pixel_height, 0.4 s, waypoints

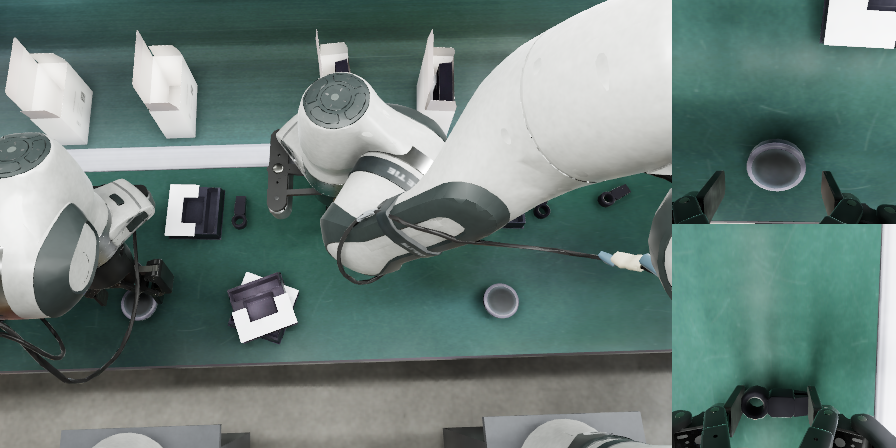R 3 838 282, 0 100 0, 2 0 100, 56. L -307 812 132, 1 97 -24, 100 0 3, 81. Camera 852, 0 96 29, 100 0 0

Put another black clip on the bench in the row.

R339209015500500500480 L133299040500500500501
